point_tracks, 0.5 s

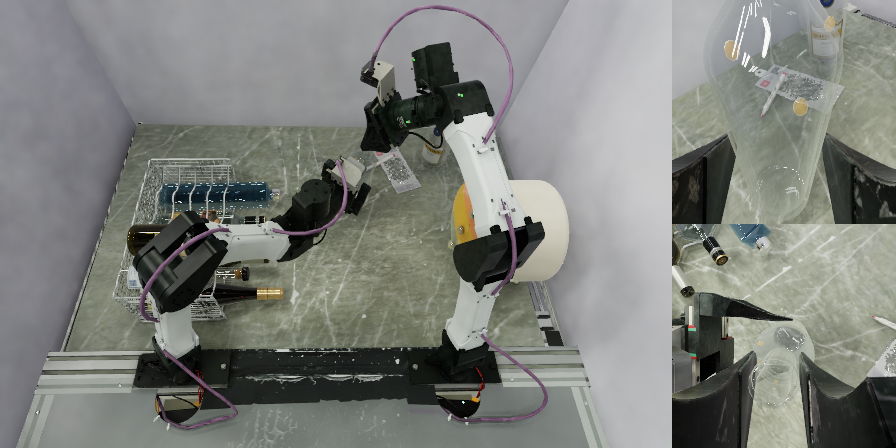R 67 -175 827, -74 1 68, 50 -67 55, 29. L 46 -105 933, 57 -67 48, 80 57 -15, 61. Camera 931, 4 -52 -85
0: (418.4, 130.3, 0.746)
1: (362.6, 146.7, 0.813)
2: (373.1, 133.7, 0.840)
10: (326.0, 212.6, 0.875)
11: (369.6, 188.9, 0.927)
12: (341.7, 169.7, 0.939)

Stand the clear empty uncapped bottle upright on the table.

0: (420.0, 129.3, 0.750)
1: (366.5, 139.7, 0.823)
2: (370.4, 133.5, 0.833)
10: (332.2, 224.3, 0.906)
11: (377.5, 201.6, 0.954)
12: (340.3, 181.3, 0.980)
